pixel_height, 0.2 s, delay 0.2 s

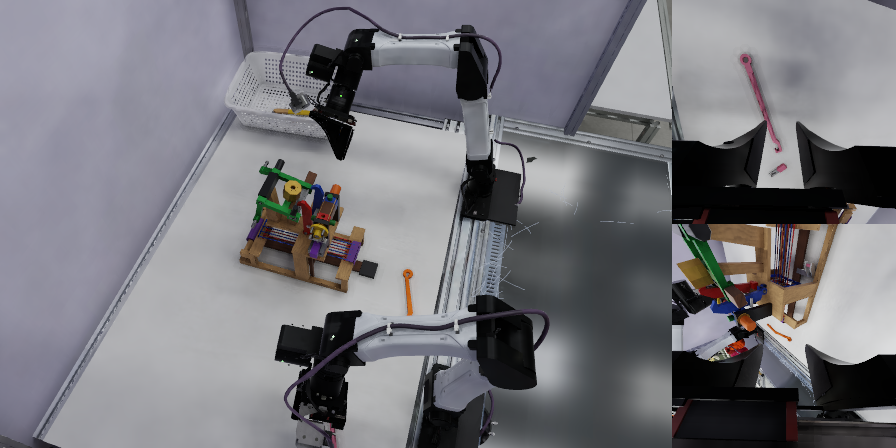R 2 867 807, -32 68 -66, 10 72 69, 60. L -43 980 256, -21 87 -45, -98 -16 15, 41. Camera 1074, -1 82 57, 100 1 0

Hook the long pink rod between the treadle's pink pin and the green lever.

R339153207500500500501 L329429071496476485499
